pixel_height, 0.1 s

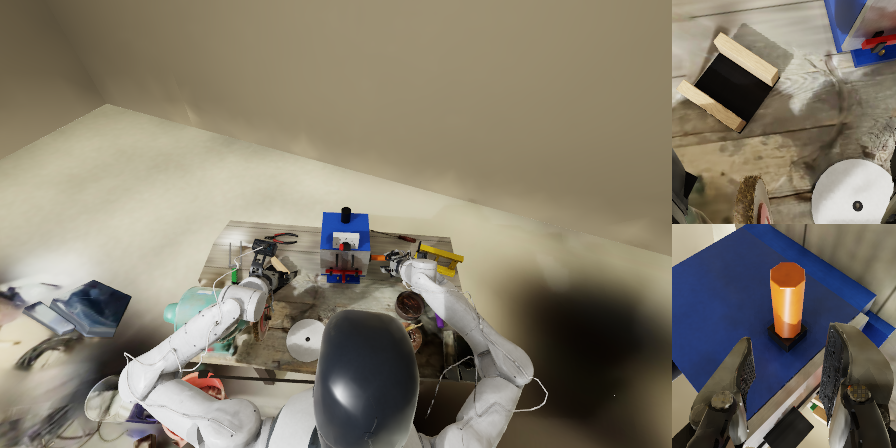R 219 969 644, -30 67 68, -1 71 -70, 41. L -176 837 517, 18 60 78, 98 -2 -21, 120. Camera 1106, 2 76 65, 100 -2 0

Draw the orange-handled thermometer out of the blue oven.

R385260135499502500499
